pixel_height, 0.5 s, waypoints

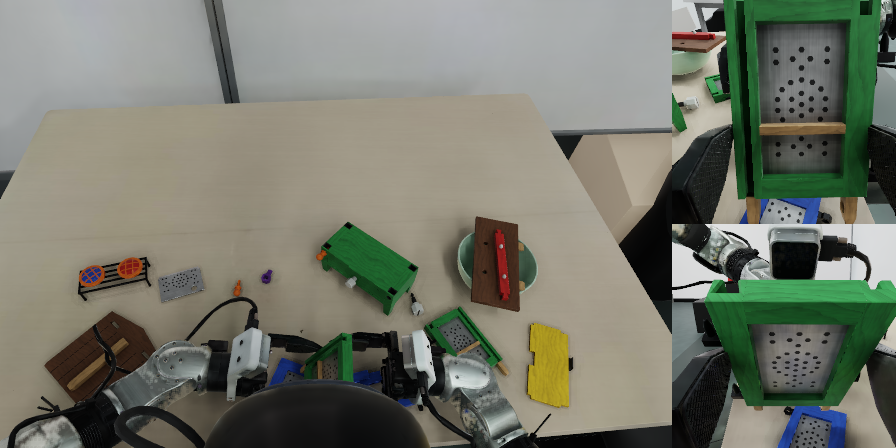R 16 550 202, -99 -13 -1, -1 1 100, 72. L -13 565 202, 99 14 0, 0 0 -100, 72. Camera 671, 2 78 63, 100 -2 0

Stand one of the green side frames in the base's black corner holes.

R337375120501500499459 L316379106499500500510
